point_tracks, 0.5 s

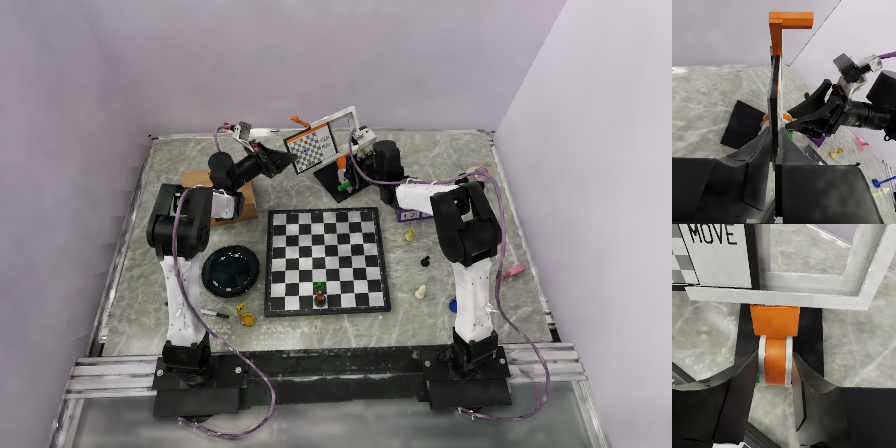R 45 -156 1109, -54 -42 73, 81 -49 32, 33. L -124 -187 1033, 76 -61 23, 48 28 -83, 7. Camera 953, 2 -52 -86
0: (377.2, 184.6, 1.022)
1: (344.3, 174.5, 1.101)
2: (358.8, 166.4, 1.118)
10: (254.2, 180.7, 1.005)
11: (292.0, 155.6, 1.022)
12: (288.3, 154.3, 1.044)

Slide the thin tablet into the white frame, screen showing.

0: (377.4, 184.7, 1.022)
1: (349.0, 172.0, 1.106)
2: (354.4, 168.9, 1.112)
10: (274.9, 171.6, 1.025)
11: (310.9, 146.7, 1.044)
12: (307.8, 145.9, 1.061)
